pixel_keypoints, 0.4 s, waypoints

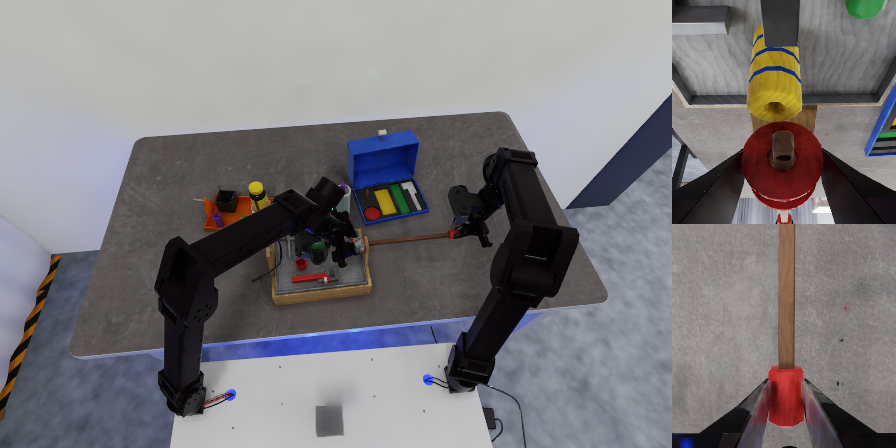R 303 21 884, -29 56 78, -12 -83 55, 21. L 48 51 872, 58 38 72, -13 -83 55, 46. Camera 881, -1 -55 -83

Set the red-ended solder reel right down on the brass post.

R683463508652512514649502500 L490503496518525483519536511
